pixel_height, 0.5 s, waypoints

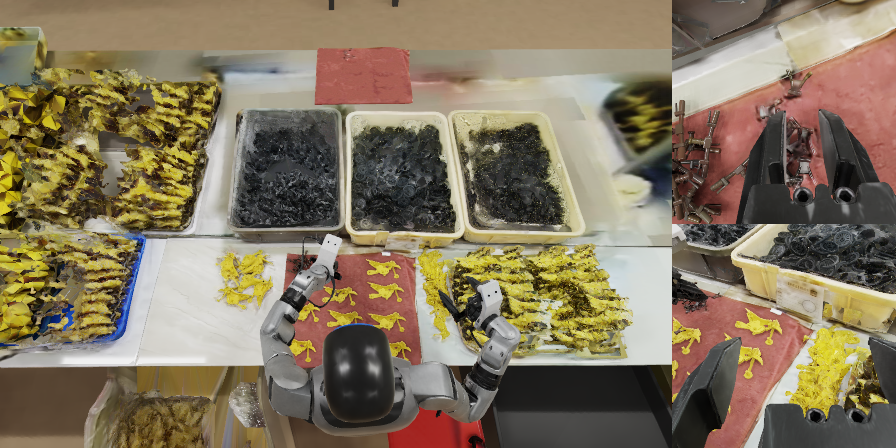R 295 957 365, -46 30 84, 89 8 46, 84. L -23 1116 505, 23 75 62, 94 0 -35, 21. Camera 1148, -1 87 50, 100 1 0

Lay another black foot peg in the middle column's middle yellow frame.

R455286191 L334257031500498500499
